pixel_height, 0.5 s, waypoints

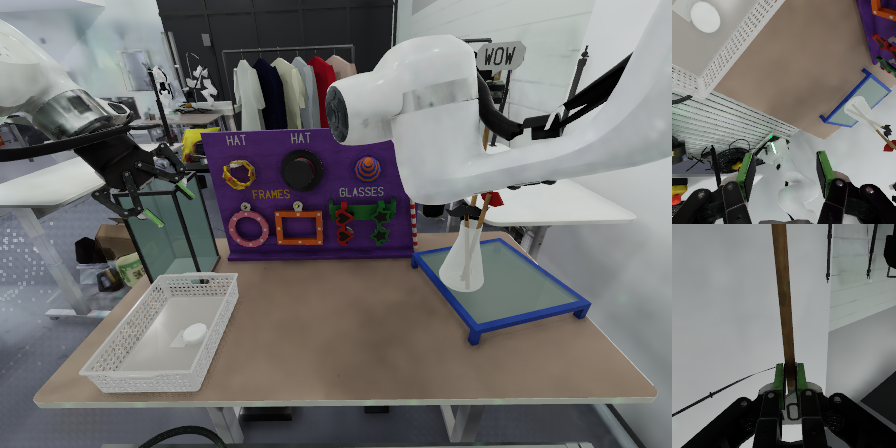R 278 55 589, 82 -1 57, -57 1 82, 9. L -297 225 481, 59 81 -4, 58 -39 71, 60. Camera 558, -2 48 88, 100 4 0

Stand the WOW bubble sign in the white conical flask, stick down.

R475169352500500500491 L176210333500500500501
